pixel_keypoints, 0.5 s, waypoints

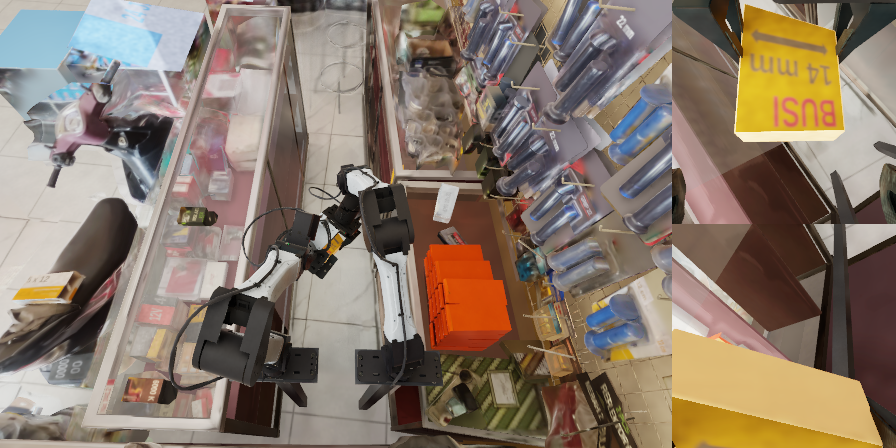R -14 43 1107, -40 68 61, 79 60 -15, 77. L -62 71 996, 14 1 99, 78 61 -11, 98. Camera 1119, 2 -51 -86

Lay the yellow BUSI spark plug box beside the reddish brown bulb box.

R512479499486509498505532501 L468545499496561498461518500
